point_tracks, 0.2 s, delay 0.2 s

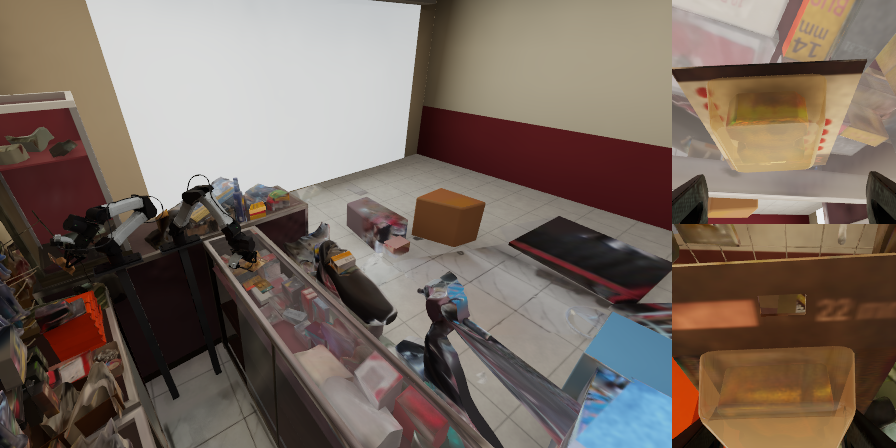R -1198 171 1404, -49 86 -14, -71 -30 64, 58. L -478 191 1728, 19 56 81, -87 -28 40, 79. Camera 1142, 0 -87 -50
0: (84.0, 239.1, 1.420)
1: (69.2, 265.7, 1.379)
2: (66.4, 259.1, 1.429)
10: (239.5, 247.9, 1.631)
11: (242.3, 255.8, 1.748)
12: (256.0, 261.7, 1.708)

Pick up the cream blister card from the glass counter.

0: (81.6, 241.9, 1.423)
1: (64.4, 265.3, 1.403)
2: (64.7, 261.4, 1.430)
10: (239.8, 247.4, 1.631)
11: (242.8, 255.5, 1.748)
12: (256.5, 261.2, 1.707)
